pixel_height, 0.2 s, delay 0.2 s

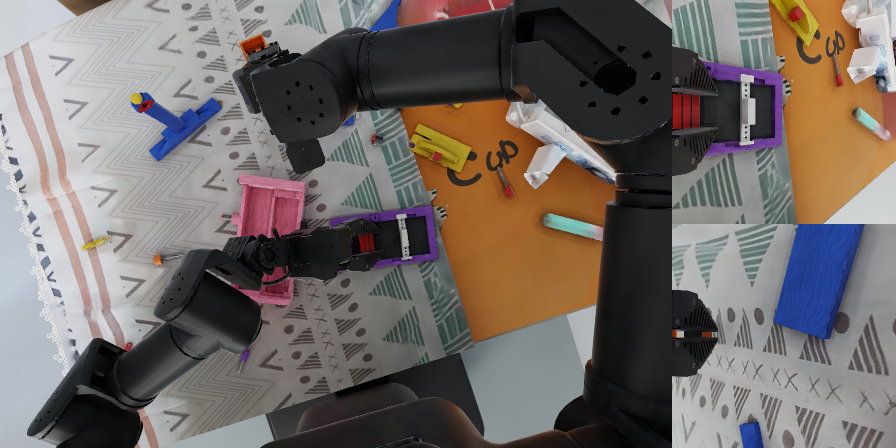R -118 743 263, -19 86 47, -92 1 -39, 6. L 71 780 -37, 70 71 9, 13 0 -99, 32. Camera 808, 1 100 -1, 100 -1 0

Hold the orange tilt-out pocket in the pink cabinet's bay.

R261065064500500500494 L372242027500500500517
